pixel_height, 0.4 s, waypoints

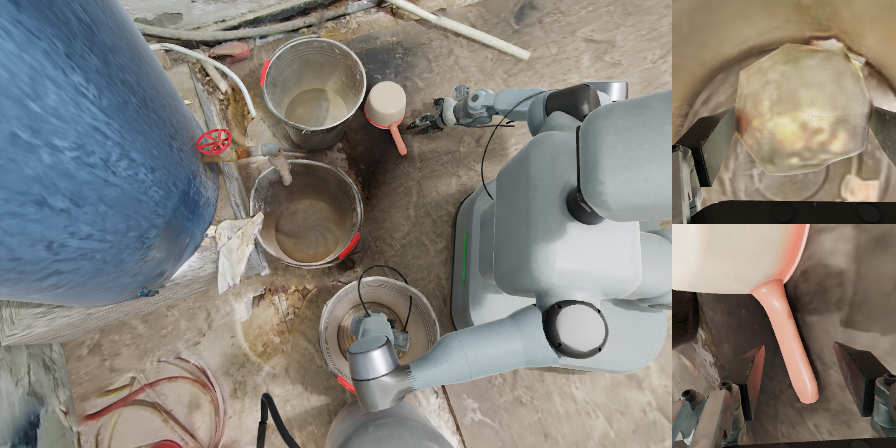R 288 1457 718, -63 78 6, 78 63 -5, 51. L 178 1451 -44, 27 95 -12, -28 -5 -96, 84. Camera 1516, 0 97 24, 100 0 0

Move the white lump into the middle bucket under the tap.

R411139144525464527501 L378331191548509514459
